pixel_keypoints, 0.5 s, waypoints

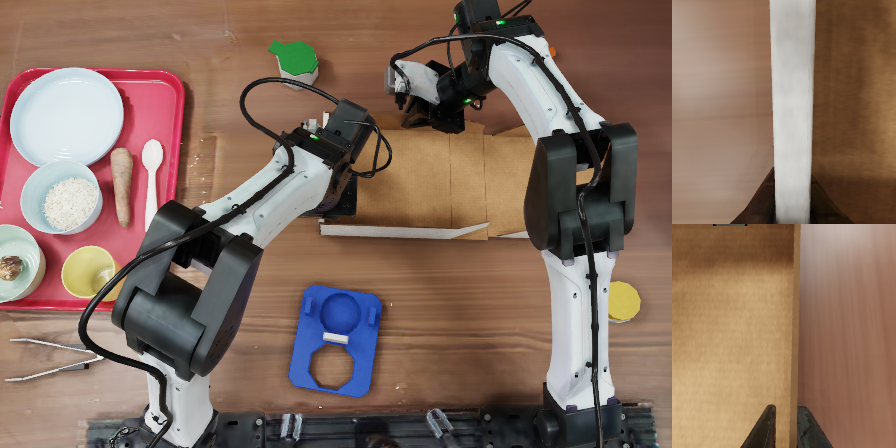R 118 -168 951, -56 27 79, 2 -94 34, 9. L -21 -32 923, 0 15 99, 100 4 0, 8. Camera 905, -1 -29 -96

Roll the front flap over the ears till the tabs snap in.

R627291501573359498573325503 L487444499496467499484467499
